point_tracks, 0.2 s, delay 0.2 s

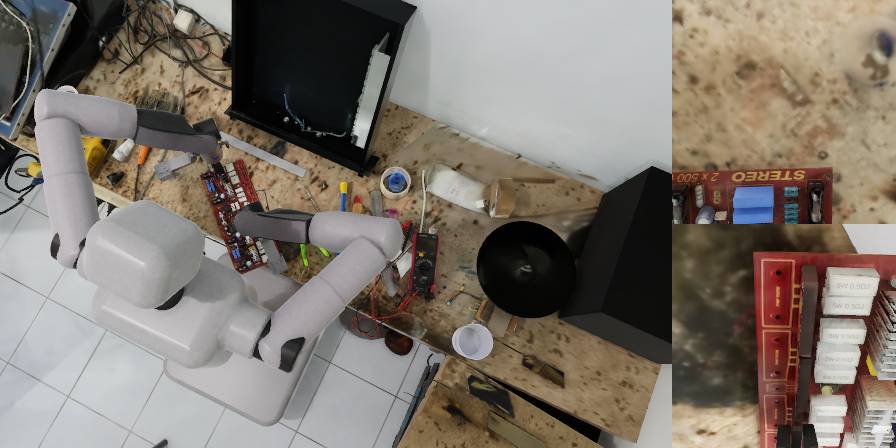R -217 3 1500, -11 3 99, -92 39 -11, 6. L -332 -150 1540, 0 25 97, -39 -89 23, 36. Camera 1482, 0 -25 -97
0: (258.4, 223.9, 1.381)
1: (264.4, 223.4, 1.501)
2: (255.8, 227.0, 1.498)
10: (213.7, 157.8, 1.424)
11: (219.7, 164.8, 1.546)
12: (226.3, 181.3, 1.533)

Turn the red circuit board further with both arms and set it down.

0: (257.4, 222.9, 1.369)
1: (262.5, 222.9, 1.489)
2: (255.9, 225.6, 1.487)
10: (212.3, 155.6, 1.412)
11: (219.5, 165.4, 1.533)
12: (224.1, 177.0, 1.524)
